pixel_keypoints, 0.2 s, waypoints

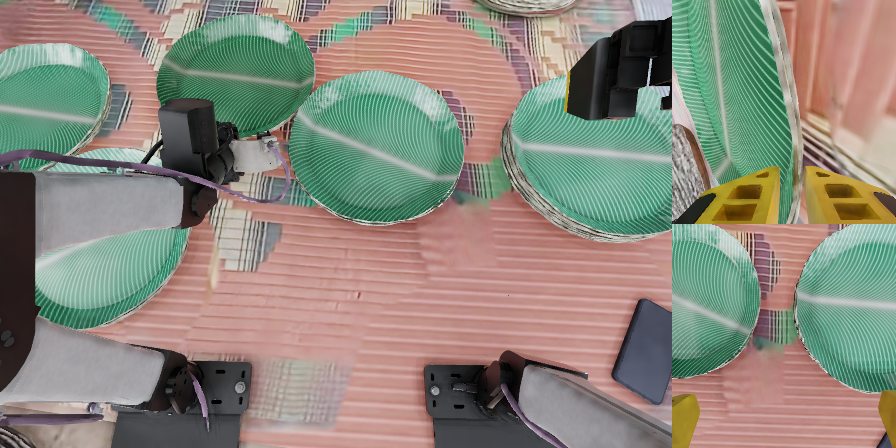R 277 -118 305, 3 -15 99, 100 0 -3, 94. L -193 -154 609, -1 -52 85, 4 85 52, 12. Camera 557, -2 -35 -94

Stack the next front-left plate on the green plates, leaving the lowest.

R913232500735308500862306500 L375410501397385498393363503
